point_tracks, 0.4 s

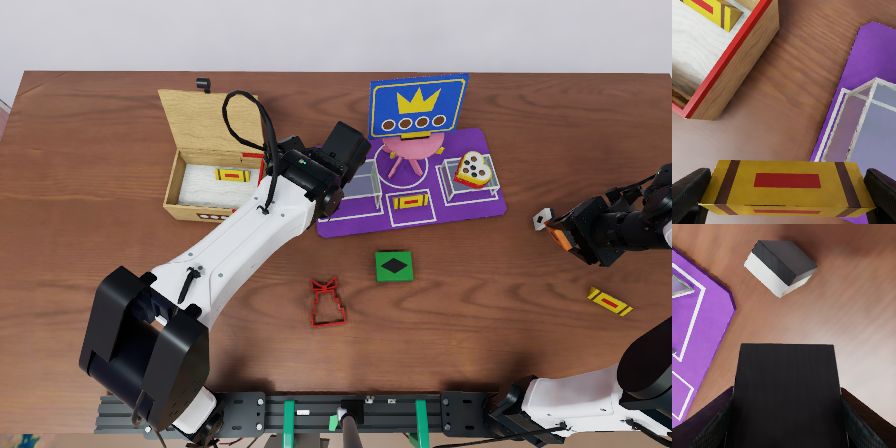R 415 16 733, -23 5 97, 57 81 10, 44. L -68 -54 711, -24 -10 96, 88 -44 18, 71. Camera 793, 1 -35 -94
0: (622.2, 230.8, 0.616)
1: (552.4, 218.8, 0.730)
2: (570.4, 246.9, 0.736)
10: (310.2, 195.7, 0.595)
11: (320.7, 182.7, 0.719)
12: (274.8, 204.7, 0.702)

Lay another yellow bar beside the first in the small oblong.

0: (616.1, 226.0, 0.622)
1: (553.2, 228.5, 0.737)
2: (557.9, 238.2, 0.737)
10: (349.1, 200.8, 0.596)
11: (345.2, 191.3, 0.716)
12: (319.5, 201.8, 0.709)
